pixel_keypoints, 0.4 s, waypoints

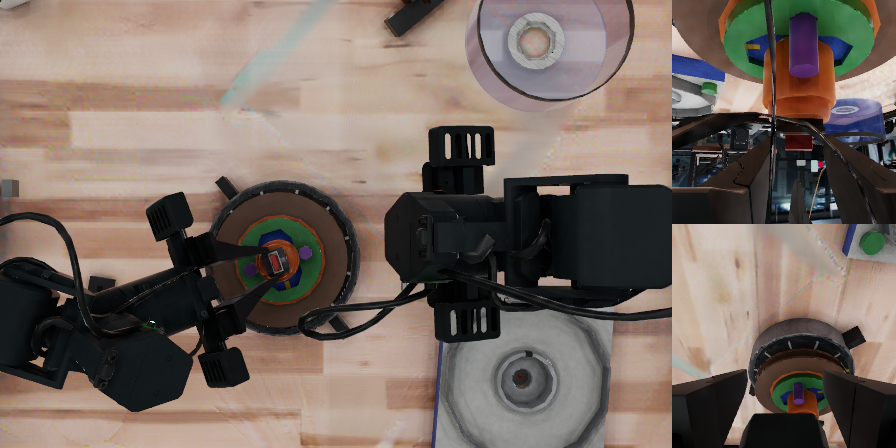R 86 7 680, -33 0 94, 4 100 2, 52. L -71 42 707, 76 -27 59, -33 -94 0, 25. Camera 856, 0 0 -100

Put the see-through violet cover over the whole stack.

R705395524638358522643443527 L280641440392533447415622436
